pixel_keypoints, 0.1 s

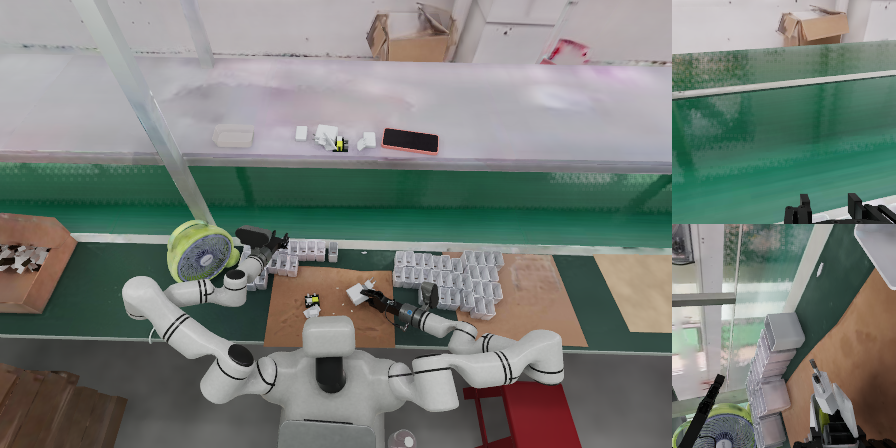R 97 237 1147, -78 -22 58, 26 73 63, 30. L -193 39 1194, 19 -36 91, 97 20 -12, 39. Camera 1146, 1 -56 -83

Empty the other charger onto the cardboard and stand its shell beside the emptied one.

R562633498529610502530616486 L431539500451520501437515500
